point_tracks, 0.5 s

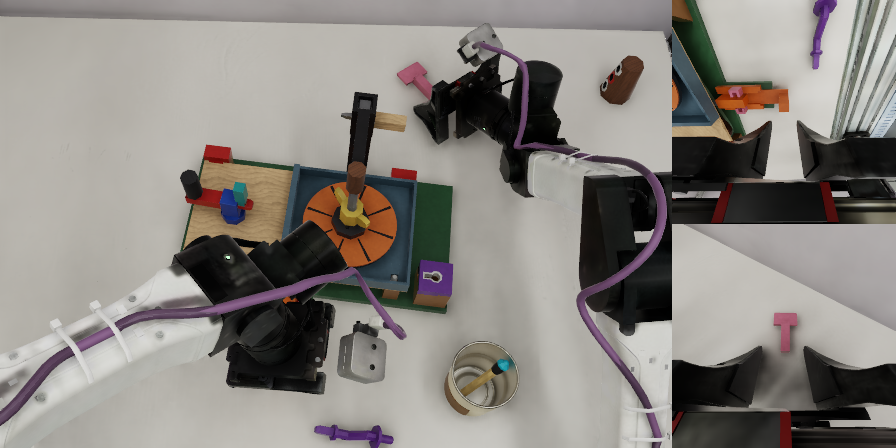R 153 -192 1046, -59 -56 58, 79 -52 31, 68. L -77 155 780, 21 46 86, -12 89 -44, 41. Camera 863, 4 -44 -90
0: (495.2, 135.4, 0.976)
1: (415.5, 110.7, 1.032)
2: (458.8, 83.8, 1.059)
10: (231.5, 326.2, 0.676)
11: (263.3, 388.0, 0.766)
12: (271.9, 335.5, 0.793)

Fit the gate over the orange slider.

0: (493.3, 128.2, 0.974)
1: (414.9, 100.2, 1.028)
2: (458.4, 73.8, 1.053)
10: (231.4, 326.2, 0.676)
11: (263.3, 388.1, 0.766)
12: (271.8, 335.7, 0.793)
